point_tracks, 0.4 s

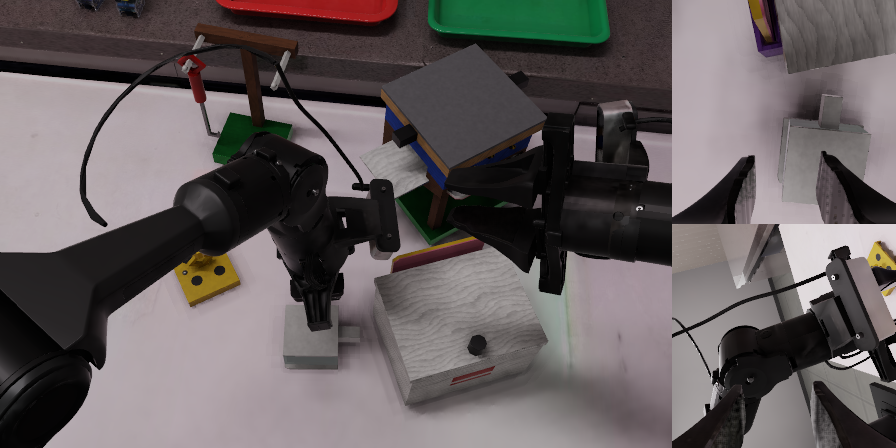R 102 -21 530, -89 -15 43, 18 75 64, 35. L -10 61 725, 17 46 87, 9 87 -48, 33. Camera 752, 0 -51 -86
0: (626.4, 220.2, 0.478)
1: (462.0, 169.6, 0.512)
2: (465.8, 223.2, 0.547)
10: (303.6, 229.8, 0.620)
11: (328.8, 302.4, 0.712)
12: (324.9, 257.7, 0.737)

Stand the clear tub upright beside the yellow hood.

0: (626.5, 220.1, 0.478)
1: (462.0, 169.2, 0.512)
2: (466.0, 223.6, 0.548)
10: (300.2, 255.9, 0.626)
11: (311.2, 330.2, 0.716)
12: (311.9, 284.7, 0.743)
